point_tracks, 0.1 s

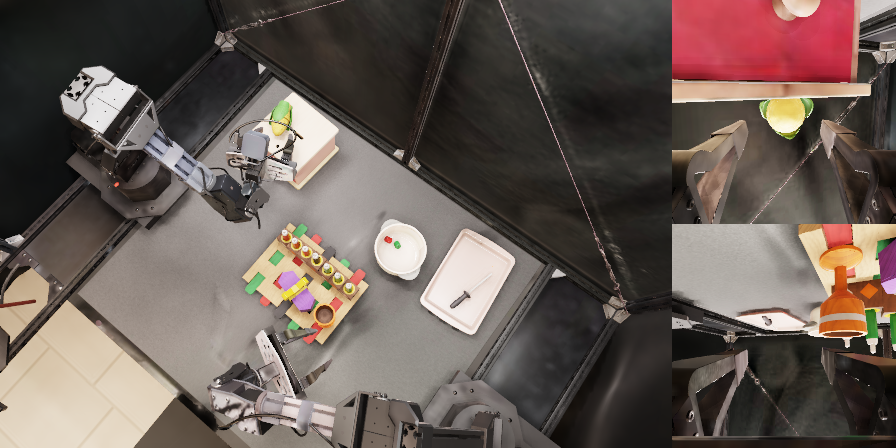R -31 247 956, 77 -23 59, -47 -84 28, 59. L -136 -200 1072, 25 -82 52, -97 -25 8, 62. Camera 1107, -1 -29 -96
0: (269.0, 372.3, 0.885)
1: (329.5, 365.6, 0.945)
2: (311.5, 329.7, 0.967)
10: (257.1, 175.7, 1.010)
11: (257.8, 130.4, 1.075)
12: (292.6, 138.9, 1.069)

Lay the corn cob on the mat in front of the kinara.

0: (269.1, 372.3, 0.885)
1: (329.7, 366.0, 0.945)
2: (311.4, 329.3, 0.967)
10: (258.6, 172.6, 1.013)
11: (258.9, 127.7, 1.078)
12: (294.2, 136.2, 1.072)
